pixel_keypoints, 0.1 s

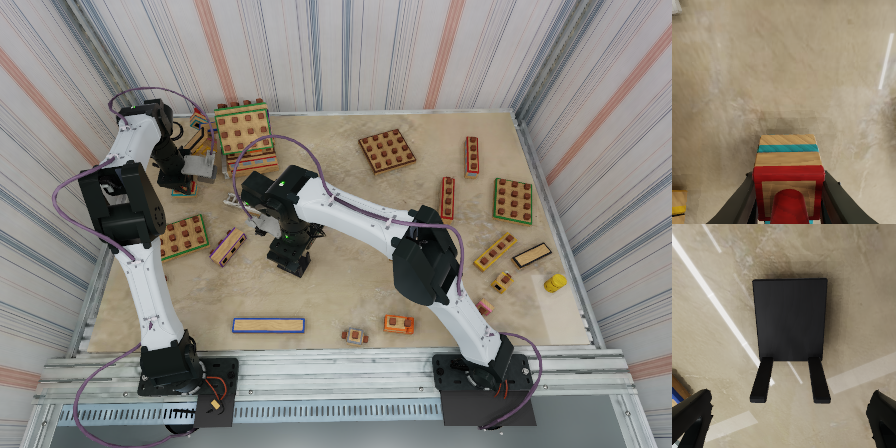R -85 65 832, -4 50 87, 47 -76 46, 79. L -388 -99 979, 3 47 88, 3 88 -47, 31. Camera 845, -1 -49 -87

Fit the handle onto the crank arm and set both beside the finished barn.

R459509510452576509476520509 L333410514350459516352450502
